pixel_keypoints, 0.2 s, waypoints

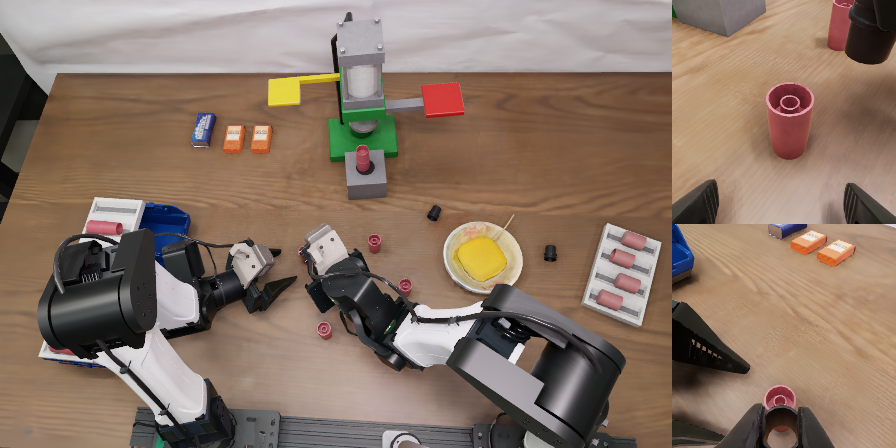R -37 54 825, -51 -46 73, 80 -57 20, 19. L -99 80 893, 81 -29 51, 52 76 -40, 59. Camera 856, -8 -42 -90

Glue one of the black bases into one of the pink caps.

R510598509467547506482530505 L387598500456587501438541499
